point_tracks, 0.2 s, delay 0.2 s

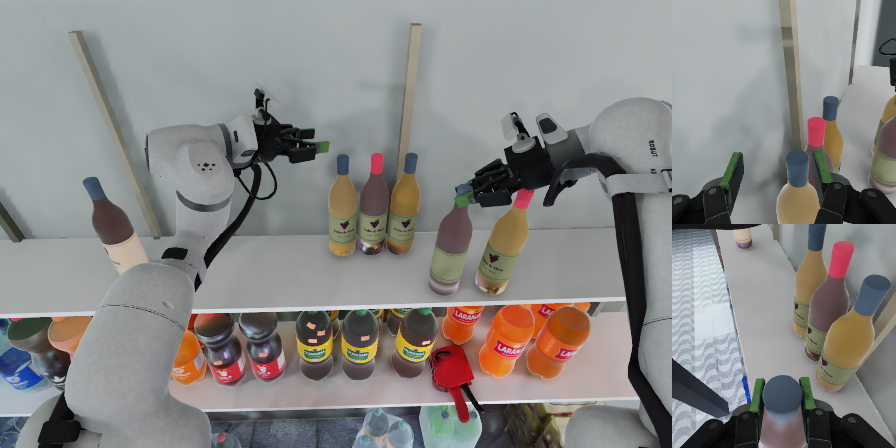R 264 -60 751, -80 32 52, 25 -61 76, 29. L -40 -188 804, 85 -18 50, 50 58 -64, 60. Camera 710, -1 -77 -64
0: (523.7, 172.9, 0.689)
1: (462.7, 201.9, 0.733)
2: (462.3, 189.0, 0.770)
10: (267.3, 143.9, 0.745)
11: (326.6, 148.0, 0.779)
12: (309.9, 132.6, 0.830)

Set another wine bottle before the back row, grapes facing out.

0: (527.4, 160.9, 0.650)
1: (461.8, 182.3, 0.717)
2: (463.3, 177.3, 0.731)
10: (236.7, 154.0, 0.726)
11: (298.5, 156.4, 0.763)
12: (281.8, 141.8, 0.815)
